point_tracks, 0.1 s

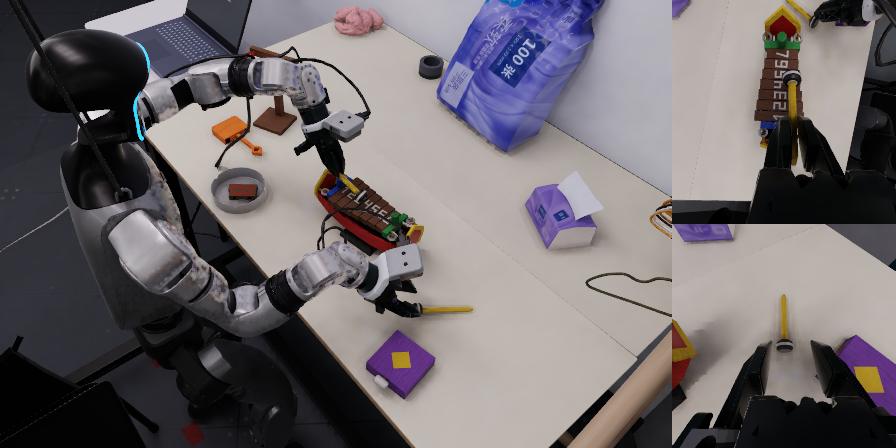R 133 132 951, 75 42 52, 5 74 -67, 44. L 4 -98 1018, 36 83 43, -66 55 -52, 8. Camera 851, 0 -66 -75
0: (363.1, 275.4, 0.889)
1: (411.0, 286.3, 0.972)
2: (416.5, 317.3, 0.930)
10: (313.8, 110.0, 0.967)
11: (333.2, 174.1, 1.011)
12: (343.3, 166.4, 1.026)

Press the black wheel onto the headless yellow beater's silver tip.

0: (362.2, 271.4, 0.890)
1: (410.5, 280.9, 0.974)
2: (416.8, 311.9, 0.931)
10: (313.8, 109.6, 0.966)
11: (334.9, 172.6, 1.012)
12: (342.0, 167.2, 1.023)
